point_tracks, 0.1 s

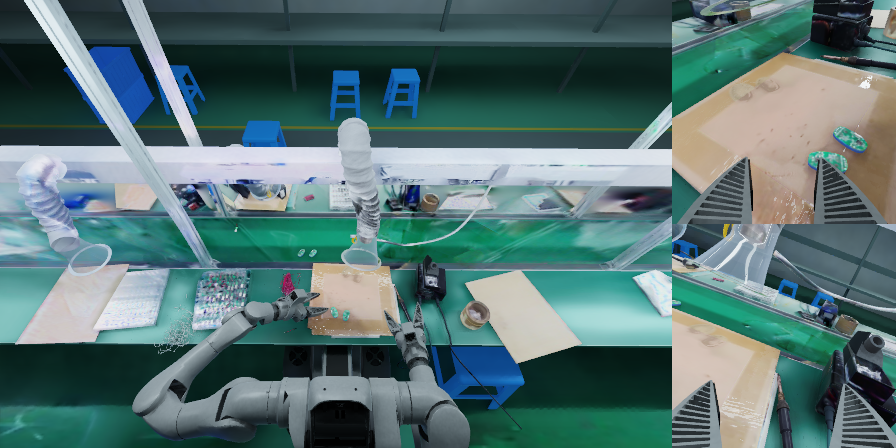R 257 334 1143, -2 -47 88, 95 -28 -13, 119. L -63 332 1238, 67 6 74, 52 67 -53, 66. Camera 1214, 0 -64 -77
0: (409.1, 334.1, 1.037)
1: (384.5, 313.7, 1.152)
2: (419.3, 305.2, 1.134)
10: (299.7, 306.5, 1.149)
11: (326.3, 310.8, 1.216)
12: (316.3, 294.4, 1.261)

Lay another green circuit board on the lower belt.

10: (302.7, 309.6, 1.143)
11: (329.5, 313.9, 1.209)
12: (319.0, 297.1, 1.255)
